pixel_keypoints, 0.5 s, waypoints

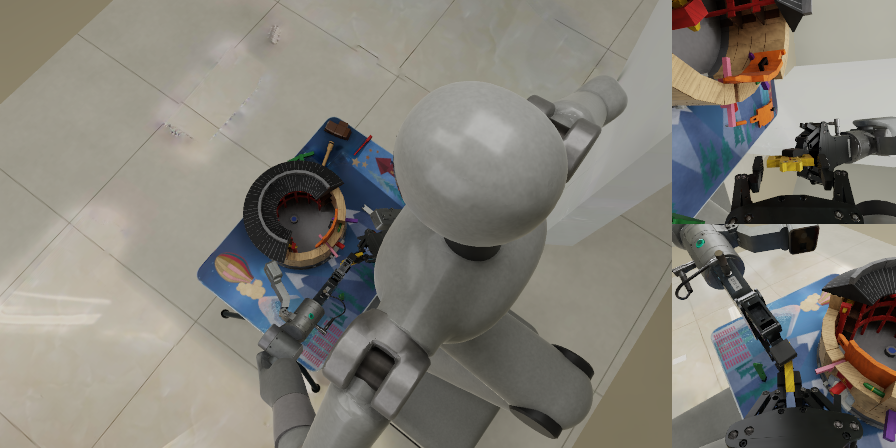R 54 80 1327, -79 52 32, -42 -84 35, 8. L 27 97 1317, 56 -65 51, 23 -47 -85, 59. Camera 1431, 0 -30 -95

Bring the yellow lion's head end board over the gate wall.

R563511500524555501521544499 L484612502514553516510562488
